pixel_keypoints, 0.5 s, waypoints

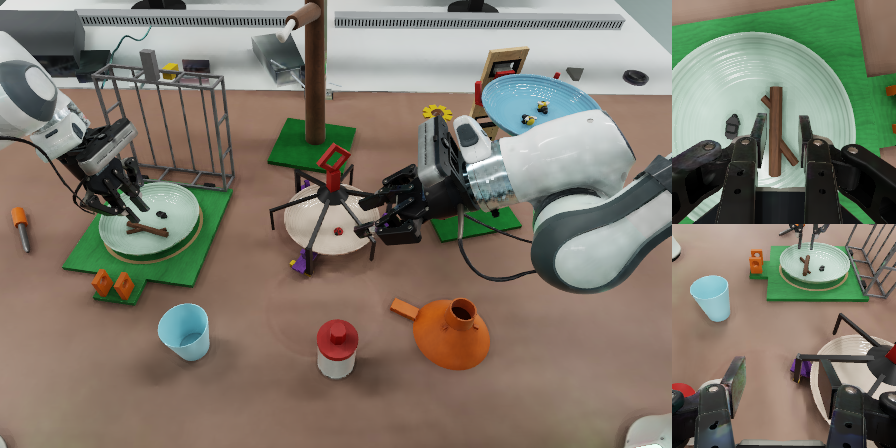R 44 -10 678, -82 27 50, 14 -76 64, 52. L -391 -23 848, 38 69 61, -30 72 -63, 24. Camera 728, 3 -65 -76

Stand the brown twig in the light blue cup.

R599456500 L265423522302502524314481518
